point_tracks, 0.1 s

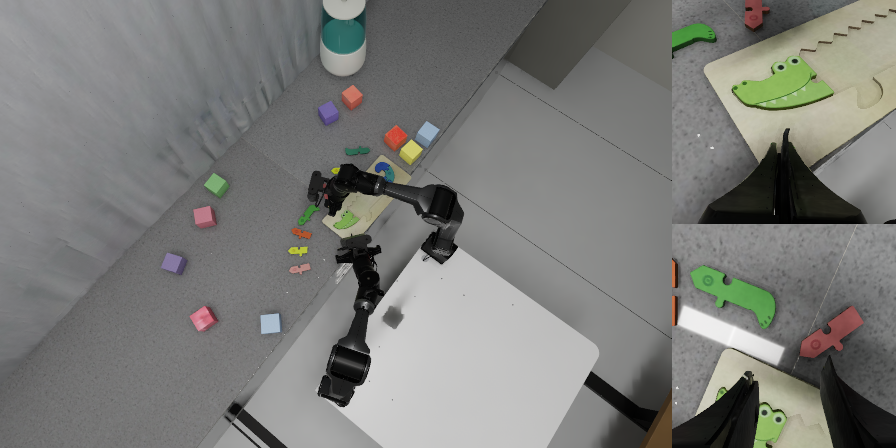R -17 -81 1365, -26 19 95, 22 -94 25, 40. L 54 56 1374, -22 -54 81, 97 -23 11, 0. Camera 1365, 0 -27 -96
0: (340.6, 189.1, 1.252)
1: (328.6, 207.7, 1.358)
2: (332.8, 190.4, 1.373)
10: (362.7, 263.7, 1.276)
11: (355.6, 240.3, 1.375)
12: (349.7, 241.8, 1.373)

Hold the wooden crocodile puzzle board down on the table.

0: (331.1, 196.8, 1.247)
1: (319.8, 215.0, 1.353)
2: (323.0, 197.7, 1.368)
10: (361.8, 263.4, 1.282)
11: (354.4, 240.4, 1.381)
12: (348.5, 241.9, 1.378)
